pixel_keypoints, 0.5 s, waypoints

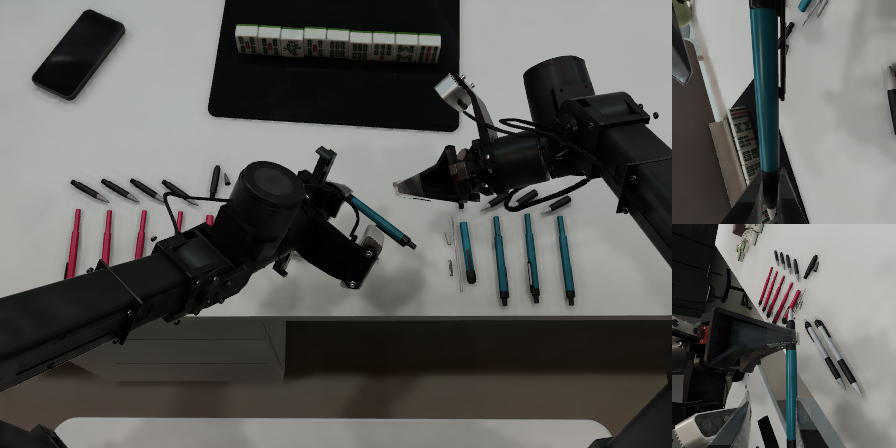R 87 -41 760, -89 21 41, 41 -5 91, 29. L 3 -35 802, 55 -32 77, -35 74 57, 10. Camera 850, 0 -37 -93

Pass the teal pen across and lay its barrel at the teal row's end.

R668409505558451503572450508 L431501501500444481504427483
